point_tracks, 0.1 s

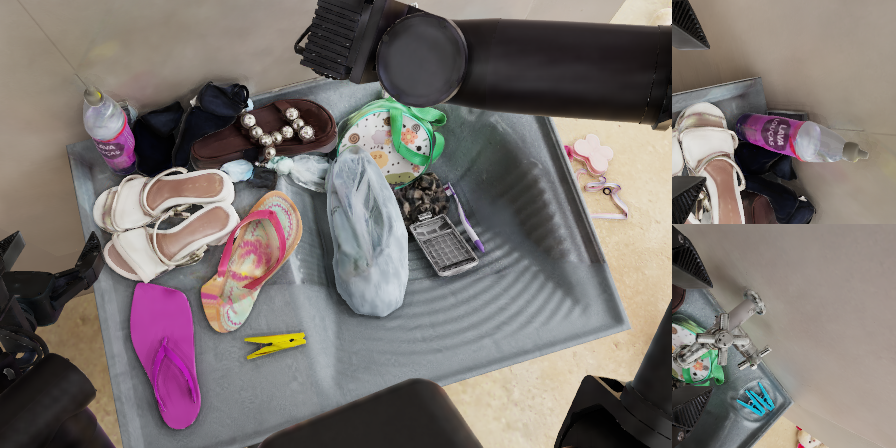R 59 -257 783, 21 -29 93, 92 37 -10, 85. L -403 11 890, 1 -63 77, 100 1 -1, 103. Camera 1010, 0 -27 -96
0: (365.6, 23.1, 0.671)
1: (343.9, 11.9, 0.788)
2: (419.1, 38.8, 0.778)
10: (29.4, 290.1, 0.797)
11: (104.0, 231.8, 0.889)
12: (20.9, 231.2, 0.891)

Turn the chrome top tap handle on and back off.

0: (366.1, 21.6, 0.680)
1: (346.6, 10.2, 0.797)
2: (419.9, 38.8, 0.786)
